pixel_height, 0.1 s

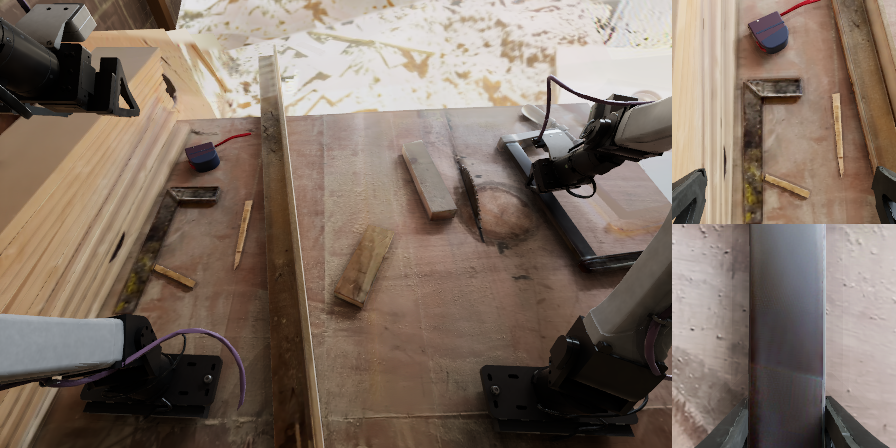R 449 541 500, -3 89 46, 99 -3 13, 32. L -330 245 378, 1 85 52, 100 1 -4, 89. Camera 562, -2 81 59, 100 2 0

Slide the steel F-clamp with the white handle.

R537184023499499503468 L097108318500500500500
